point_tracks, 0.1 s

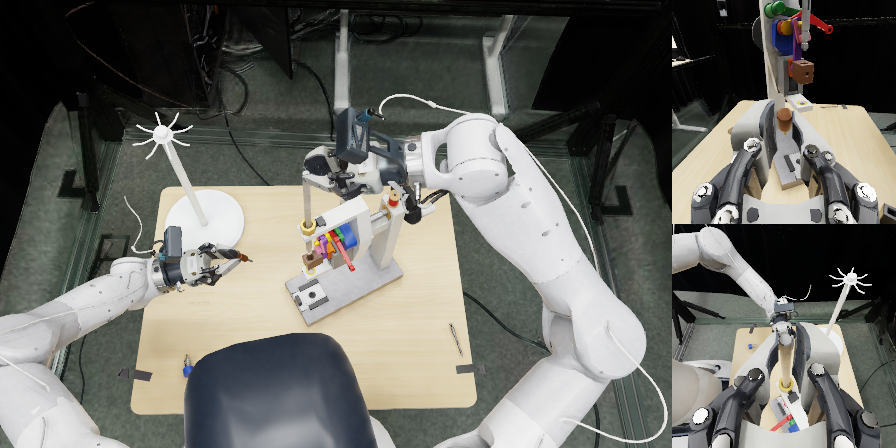R -42 -74 783, -97 8 23, 4 -89 44, 12. L -208 69 1084, 96 -24 -12, 17 88 -44, 13. Camera 1255, 2 -44 -90
0: (387.4, 166.5, 0.755)
1: (307.8, 183.7, 0.776)
2: (309.0, 165.9, 0.790)
10: (182.9, 270.5, 1.098)
11: (237.0, 264.3, 1.077)
12: (235.6, 250.1, 1.091)

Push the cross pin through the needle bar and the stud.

0: (386.2, 171.6, 0.767)
1: (308.0, 185.4, 0.790)
2: (308.7, 174.2, 0.799)
10: (183.1, 270.6, 1.099)
11: (236.8, 261.7, 1.080)
12: (236.0, 253.0, 1.089)
